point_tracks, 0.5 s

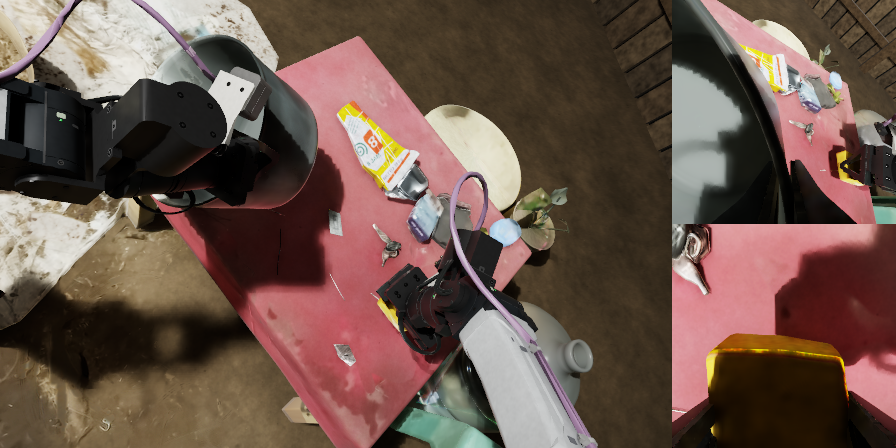R 108 134 742, -20 17 96, 61 79 -1, 61. L -83 -80 546, 58 -16 80, 77 42 -47, 5. Camera 698, 41 -34 -85
0: (432.1, 306.7, 0.626)
1: (387.1, 286.7, 0.742)
2: (417.6, 325.9, 0.741)
10: (181.8, 162.1, 0.450)
11: (274.1, 161.0, 0.540)
12: (259.3, 153.5, 0.552)

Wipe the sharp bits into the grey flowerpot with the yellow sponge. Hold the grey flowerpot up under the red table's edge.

0: (420.1, 248.5, 0.647)
1: (381.2, 240.9, 0.764)
2: (407.1, 274.3, 0.762)
10: (148.0, 206.8, 0.404)
11: (240.4, 218.5, 0.508)
12: (229.3, 207.9, 0.515)
